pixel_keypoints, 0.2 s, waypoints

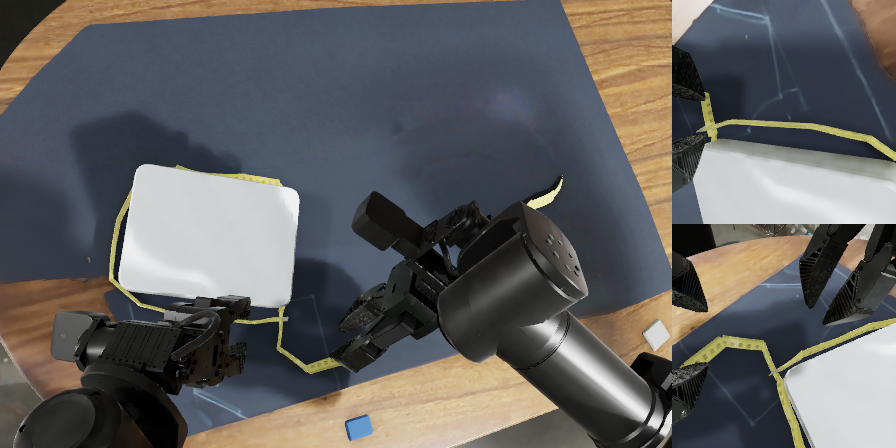R 6 154 800, -62 51 60, 23 -61 76, 45. L -116 136 785, 22 8 97, 10 -99 6, 30. Camera 851, 32 -28 -90

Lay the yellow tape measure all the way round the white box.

R595605484521702481535632495 L344647458396597467385695459
